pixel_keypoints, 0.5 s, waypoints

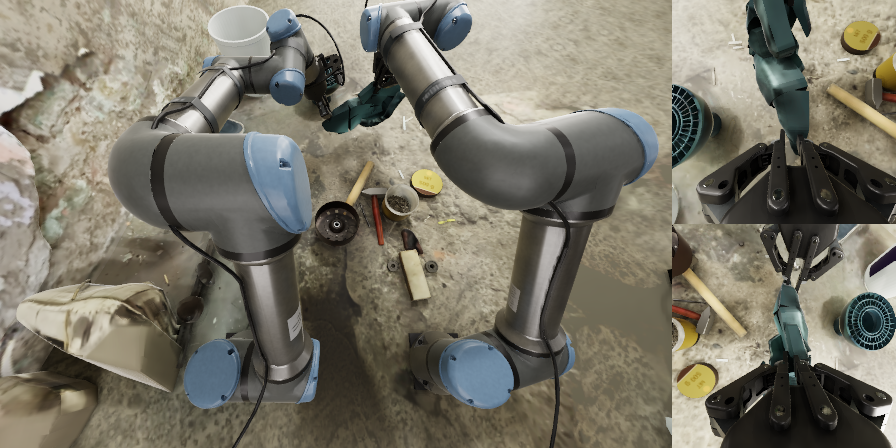R 128 -434 783, -30 36 88, -40 -89 22, 9. L -22 -368 829, 33 25 91, 23 91 -34, 18. Camera 769, 0 -40 -92

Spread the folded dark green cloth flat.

R561245496541301496539294494 L479288463491333479489326470
